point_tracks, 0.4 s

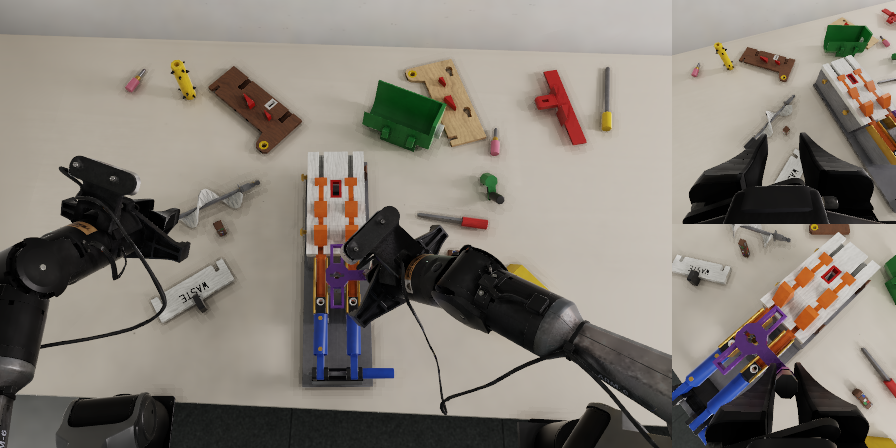R 56 65 724, -35 2 94, 70 -66 27, 16. L -230 -15 679, 26 -29 92, 93 34 -15, 31. Camera 840, -1 -38 -93
0: (419.2, 277.5, 0.611)
1: (367.3, 279.5, 0.719)
2: (384.9, 261.8, 0.729)
10: (96.0, 242.1, 0.569)
11: (176.3, 219.4, 0.676)
12: (142.0, 206.0, 0.683)

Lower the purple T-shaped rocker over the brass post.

0: (418.8, 279.7, 0.619)
1: (370.9, 277.5, 0.728)
2: (380.8, 267.5, 0.734)
10: (96.0, 242.1, 0.569)
11: (176.4, 219.5, 0.676)
12: (141.7, 205.9, 0.683)
